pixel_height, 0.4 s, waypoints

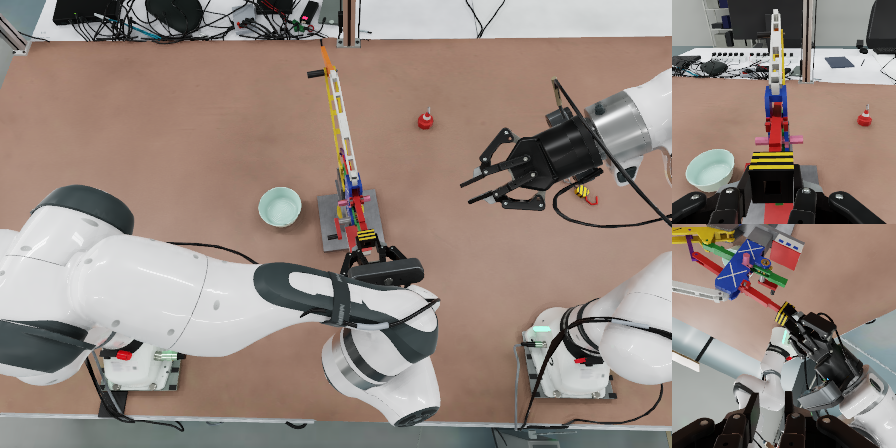R 201 574 289, -80 58 -16, 42 35 -84, 26. L 44 773 276, -15 40 90, 99 3 15, 35. Camera 1060, -2 93 38, 100 3 0

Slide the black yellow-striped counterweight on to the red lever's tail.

R472191486500500500501 L366237281500498499465
